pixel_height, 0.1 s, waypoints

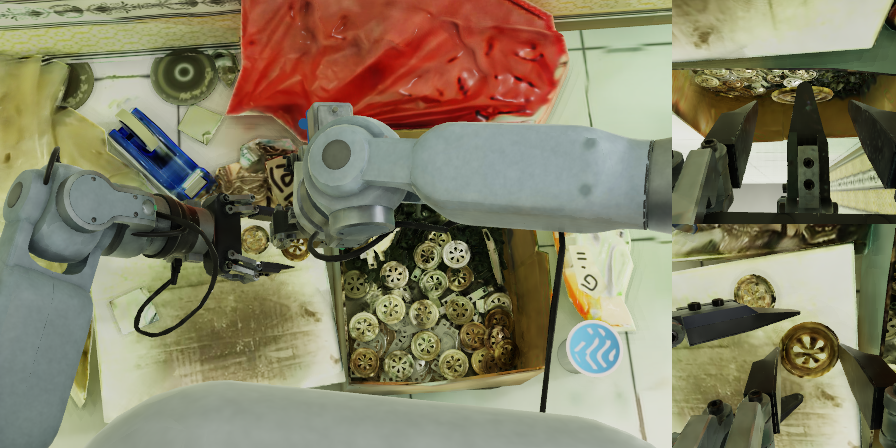R -47 1016 232, -22 98 -2, 97 22 8, 38. L -61 1008 231, 70 71 6, -7 -1 100, 56. Camera 1178, 0 97 25, 100 0 0

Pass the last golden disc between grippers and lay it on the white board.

R297244163501499500493 L292245164500501500498
